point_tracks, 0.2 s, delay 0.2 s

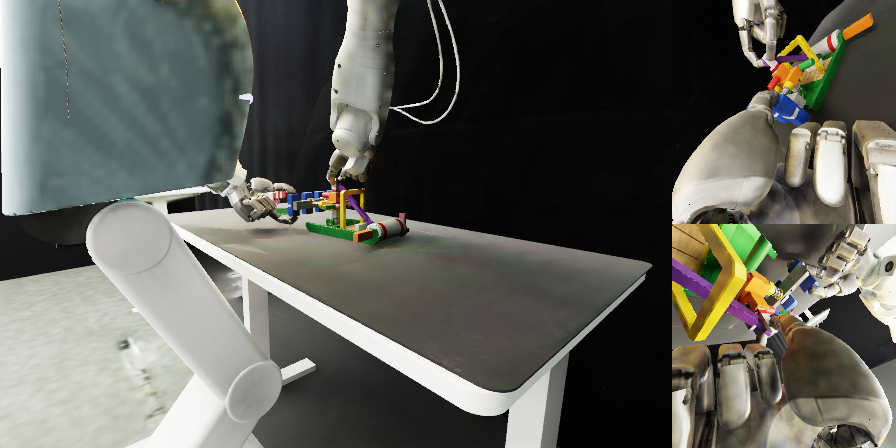R -2 -113 935, -46 69 55, -66 15 -74, 14, tips -34 -85 198, -30 -103 198, -18 -75 101, 2 -78 93, 20 -85 82. L -118 -53 941, 98 1 -22, 3 99 16, 58, tips -53 68 199, -54 138 199, -21 77 100, 0 79 94, 18 86 83. Camera 200, 0 -98 -19
0: (357.4, 145.2, 0.868)
1: (339.2, 181.5, 0.947)
2: (330.9, 182.3, 0.922)
3: (-0.034, -0.085, 0.198)
4: (-0.030, -0.103, 0.198)
5: (-0.018, -0.075, 0.101)
6: (0.002, -0.078, 0.093)
7: (0.020, -0.085, 0.082)
10: (251.0, 204.7, 0.967)
11: (292.8, 218.7, 0.947)
12: (291.4, 190.0, 0.935)
13: (-0.053, 0.068, 0.199)
14: (-0.054, 0.138, 0.199)
15: (-0.021, 0.077, 0.100)
16: (0.000, 0.079, 0.094)
17: (0.018, 0.086, 0.083)

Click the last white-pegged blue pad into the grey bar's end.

0: (357.5, 145.2, 0.868)
1: (341.2, 181.3, 0.953)
2: (328.8, 182.4, 0.916)
3: (-0.037, -0.078, 0.202)
4: (-0.032, -0.109, 0.200)
6: (0.002, -0.078, 0.094)
10: (251.1, 204.7, 0.967)
11: (293.1, 221.1, 0.949)
12: (291.4, 187.4, 0.934)
13: (-0.056, 0.062, 0.199)
14: (-0.056, 0.142, 0.199)
